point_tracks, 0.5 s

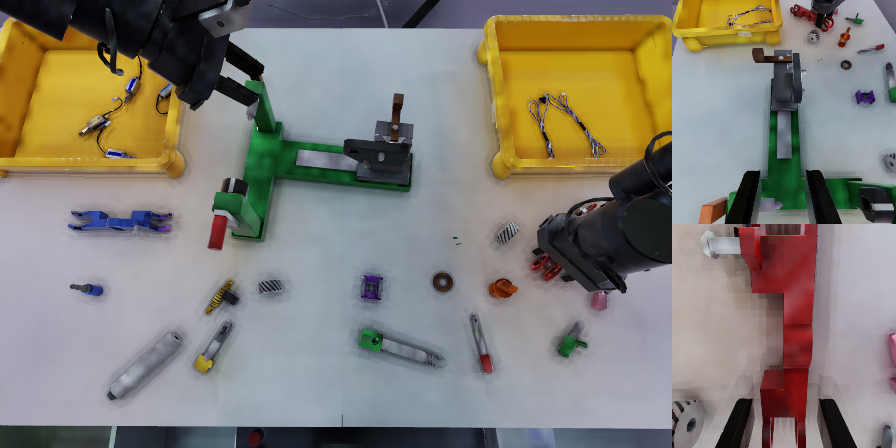R 349 60 587, -2 31 95, 68 71 -21, 44. L -105 -177 465, 72 28 64, -12 95 -29, 29. Camera 602, 0 -29 -96
0: (609.3, 241.8, 0.473)
1: (538.6, 247.4, 0.594)
2: (570.6, 276.4, 0.580)
10: (155.2, 24.4, 0.388)
11: (249.4, 100.5, 0.458)
12: (256.4, 68.0, 0.472)

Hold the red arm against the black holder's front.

0: (605.6, 242.5, 0.477)
1: (535.9, 247.7, 0.598)
2: (567.9, 276.7, 0.585)
10: (155.2, 24.4, 0.388)
11: (249.4, 100.7, 0.458)
12: (256.4, 67.9, 0.472)
